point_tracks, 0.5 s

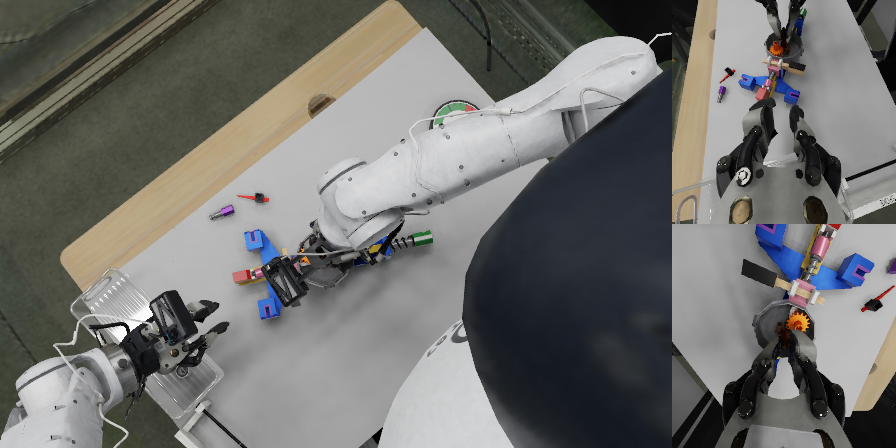R -19 51 1005, -21 33 92, -56 -81 16, 10. L -185 146 954, 73 -36 58, 53 83 -16, 18. Camera 1082, 0 -18 -98
0: (340.0, 232.2, 0.895)
1: (329.3, 263.2, 1.003)
2: (319.0, 247.9, 1.008)
10: (145.4, 355.8, 0.885)
11: (222.5, 329.1, 0.951)
12: (210.1, 307.8, 0.957)

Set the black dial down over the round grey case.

0: (342.7, 229.9, 0.883)
1: (334.2, 265.3, 0.990)
2: (318.6, 242.2, 0.998)
10: (147.1, 351.3, 0.885)
11: (222.7, 324.1, 0.955)
12: (209.6, 303.6, 0.962)
